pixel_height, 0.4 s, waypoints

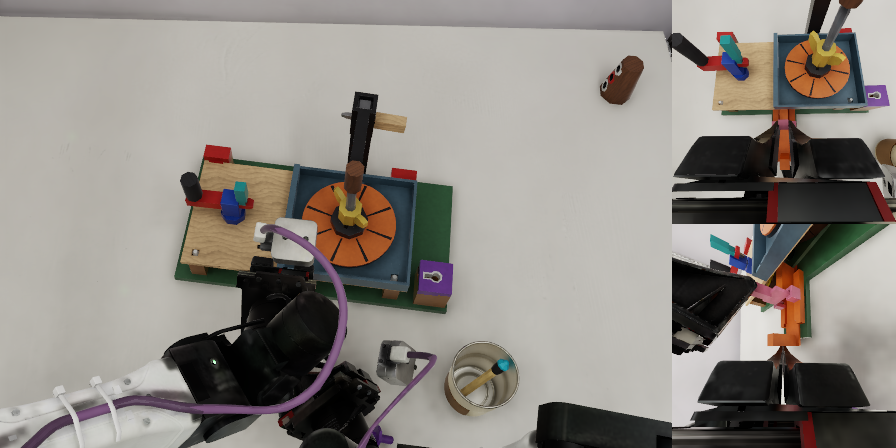R -26 822 207, -36 34 87, 57 82 -9, 0. L -25 765 291, 10 50 86, 99 0 -12, 14. Camera 863, 4 90 44, 100 -4 0

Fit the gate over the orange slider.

R286370045501503501500 L286294086500500500486
